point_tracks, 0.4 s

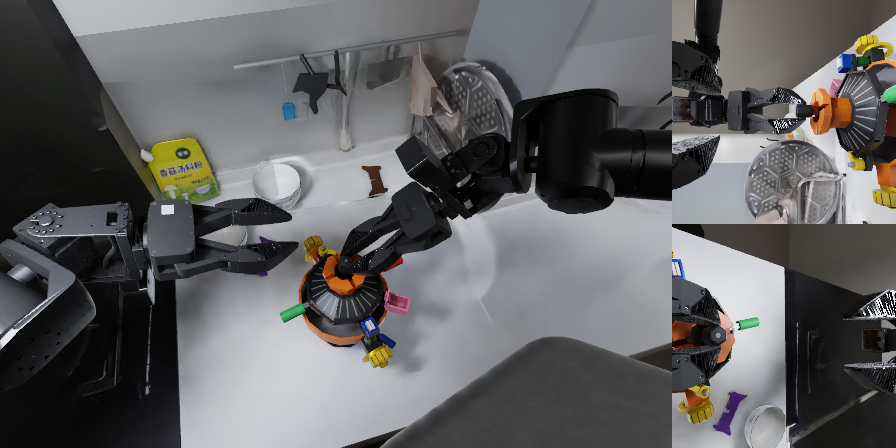R 20 61 591, -74 53 42, -26 -80 55, 19. L -64 10 491, 93 -6 35, -26 -80 55, 40. Camera 766, 0 -56 -83
0: (410.7, 222.1, 0.541)
1: (352.0, 272.9, 0.581)
2: (345.2, 251.8, 0.602)
10: (189.6, 238.2, 0.449)
11: (283.2, 213.7, 0.507)
12: (291.7, 250.5, 0.475)

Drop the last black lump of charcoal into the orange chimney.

0: (409.8, 224.2, 0.546)
1: (350.0, 269.1, 0.592)
2: (346.5, 258.3, 0.603)
10: (189.7, 238.3, 0.449)
11: (283.3, 213.7, 0.507)
12: (291.8, 250.5, 0.475)
